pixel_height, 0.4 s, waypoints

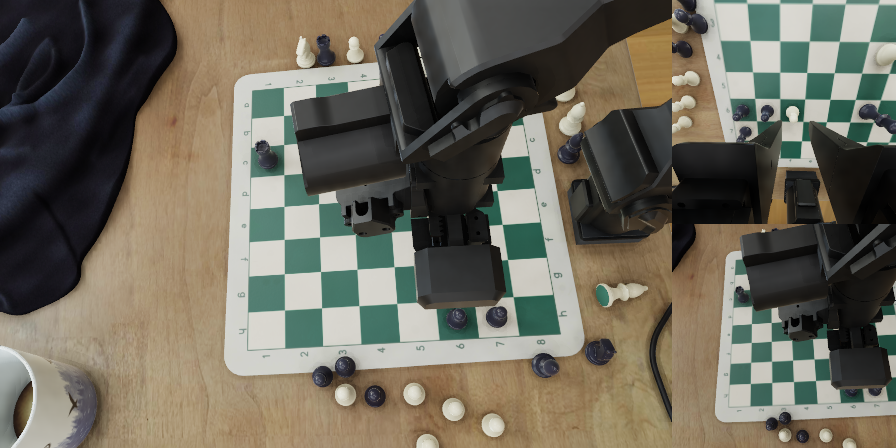R 46 474 177, -1 100 0, -3 0 100, 25. Camera 563, -10 93 35, 99 10 0

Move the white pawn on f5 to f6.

R435193147500500499500
